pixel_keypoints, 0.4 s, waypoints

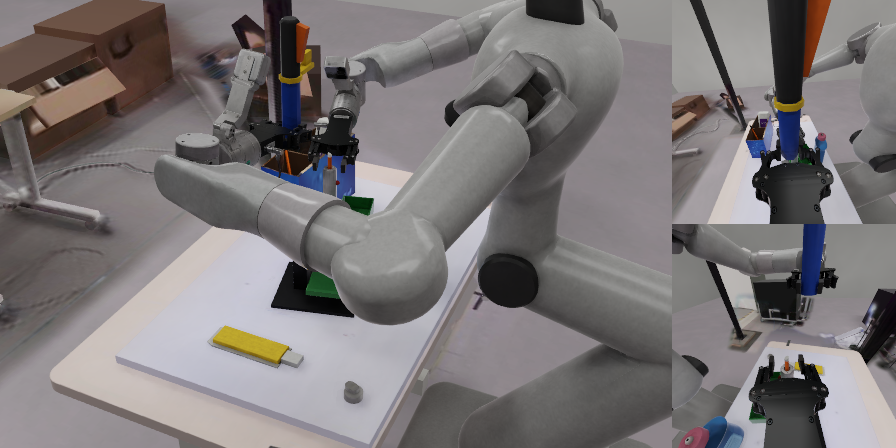R -11 -112 1360, -17 67 -72, -99 -9 14, 44. L -75 -158 1235, 45 -33 83, 89 25 -38, 29. Camera 935, 0 -84 -54

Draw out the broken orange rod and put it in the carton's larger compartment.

R505350498509408498478404498 L416385500460361505449358496
